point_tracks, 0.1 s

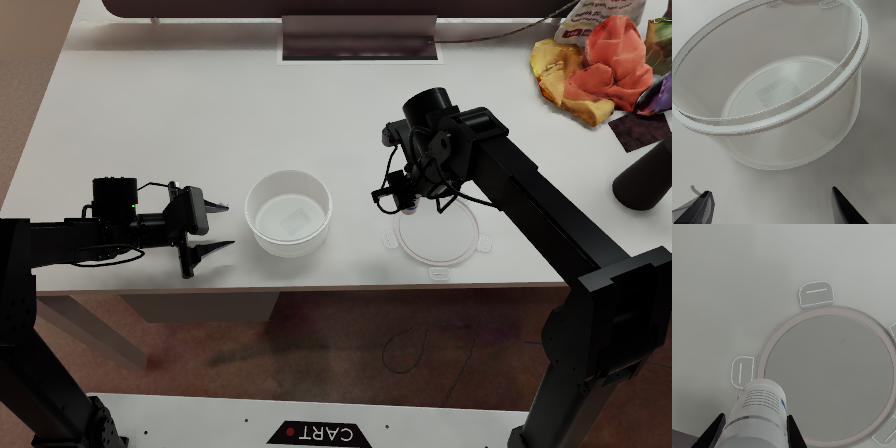R 128 -48 786, -11 22 97, 95 -28 17, 31. L -202 4 842, 84 -6 55, 23 94 -25, 61. Camera 793, 2 -49 -87
0: (435.3, 172.2, 0.669)
1: (398.8, 199.5, 0.782)
2: (426.9, 191.4, 0.790)
10: (152.6, 230.9, 0.776)
11: (227.1, 247.9, 0.831)
12: (219.1, 205.1, 0.852)

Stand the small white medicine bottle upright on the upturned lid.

0: (452.7, 178.0, 0.687)
1: (417.8, 202.1, 0.801)
2: (439.7, 197.1, 0.806)
10: (152.5, 230.7, 0.776)
11: (226.9, 247.4, 0.831)
12: (219.1, 205.1, 0.852)
